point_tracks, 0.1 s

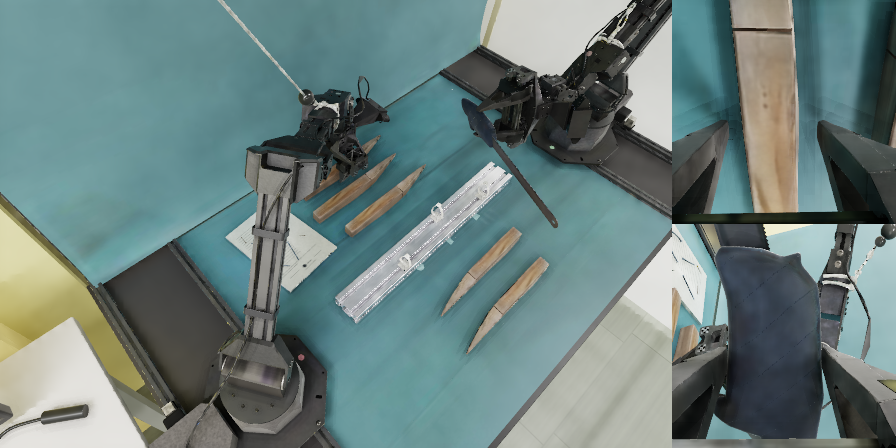R 278 -196 832, -91 37 -20, -15 -73 -67, 48. L 0 -123 1020, -1 57 82, 66 62 -42, 46. Camera 792, 0 -56 -83
0: (533.0, 101.5, 0.856)
1: (480.3, 136.4, 0.855)
2: (483.1, 105.1, 0.809)
10: (336.6, 133.2, 0.922)
11: (345.4, 179.4, 1.006)
12: (326.7, 163.4, 1.034)

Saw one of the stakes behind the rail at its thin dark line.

0: (532.2, 107.4, 0.860)
1: (481.8, 131.9, 0.839)
2: (482.8, 120.9, 0.824)
10: (336.7, 133.1, 0.922)
11: (345.6, 179.4, 1.006)
12: (326.7, 163.2, 1.034)
